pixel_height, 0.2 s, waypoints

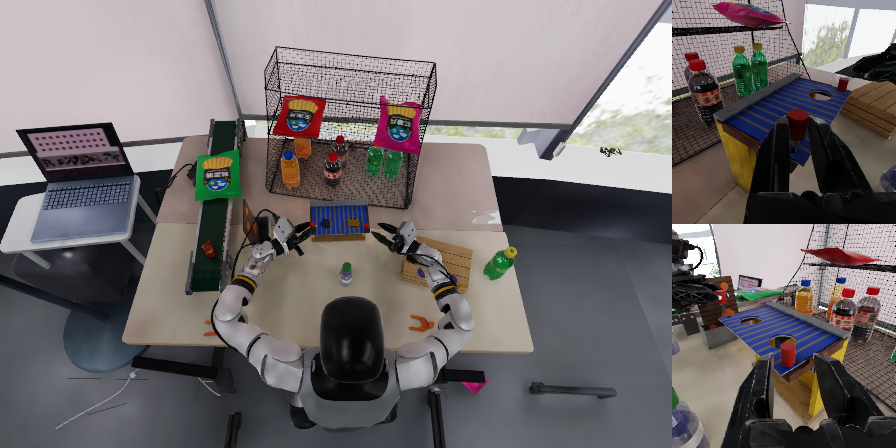R 139 956 554, -81 9 58, 58 0 81, 29. L -55 949 557, 79 6 61, 61 -1 -79, 14. Camera 1126, 2 86 51, 100 -2 0

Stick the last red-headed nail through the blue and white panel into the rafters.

R378229169500500500501 L313227173500500500486
